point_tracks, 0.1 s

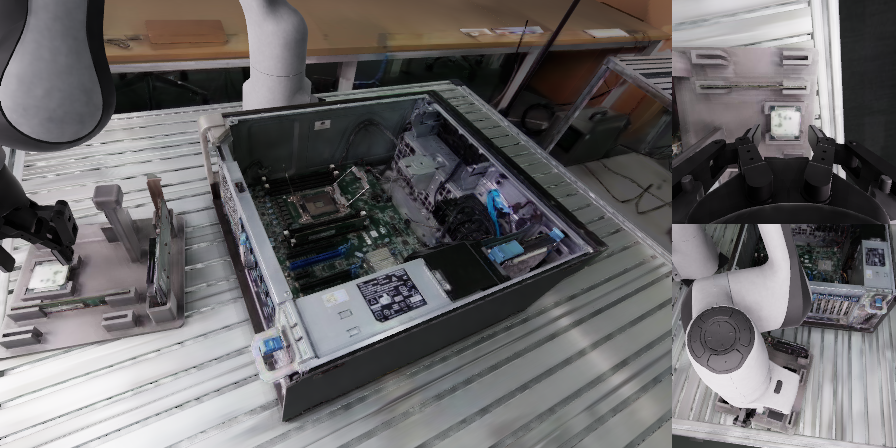R -397 44 452, -14 64 76, -96 11 -27, 56. Camera 492, 15 -64 -75
0: (-25.5, 193.4, 0.361)
1: (68.3, 253.7, 0.462)
2: (-0.9, 261.6, 0.442)

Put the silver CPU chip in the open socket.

0: (-19.7, 201.3, 0.370)
1: (71.1, 258.9, 0.471)
2: (3.1, 266.9, 0.450)
